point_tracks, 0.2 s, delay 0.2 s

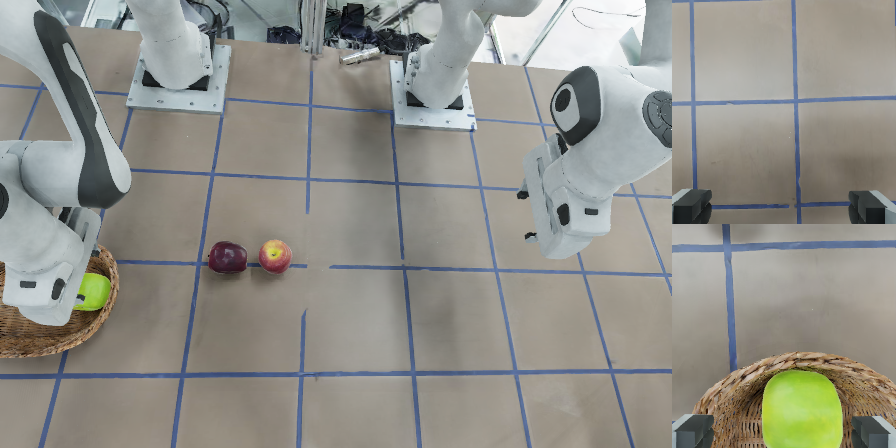R -468 95 684, -15 42 90, -3 90 -43, 77. L 361 -17 689, -11 39 91, -3 92 -39, 77. Camera 847, 12 -39 -91
0: (50.3, 252.1, 0.576)
1: (93.7, 250.3, 0.705)
2: (76.9, 300.5, 0.663)
10: (572.4, 183.9, 0.579)
11: (532.3, 239.0, 0.670)
12: (523.0, 192.3, 0.708)

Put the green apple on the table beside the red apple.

0: (26.6, 257.8, 0.568)
1: (76.9, 252.9, 0.697)
2: (60.2, 304.5, 0.658)
10: (572.5, 184.0, 0.579)
11: (532.4, 239.4, 0.670)
12: (523.0, 192.0, 0.708)
